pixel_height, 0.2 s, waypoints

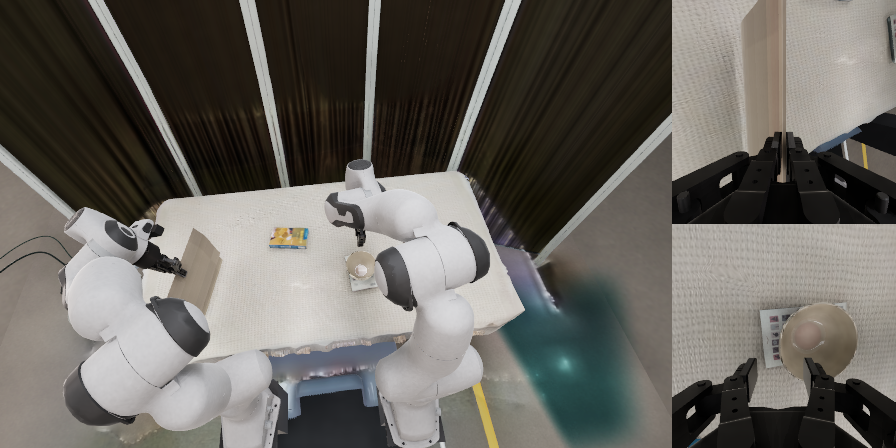R 55 1107 656, 2 98 -17, 11 -17 -98, 42. L -506 993 473, 42 91 -1, 90 -42 -14, 4. Camera 1256, -2 84 54, 100 3 0

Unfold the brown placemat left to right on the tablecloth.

R359238150500500500499 L171272264494473496496
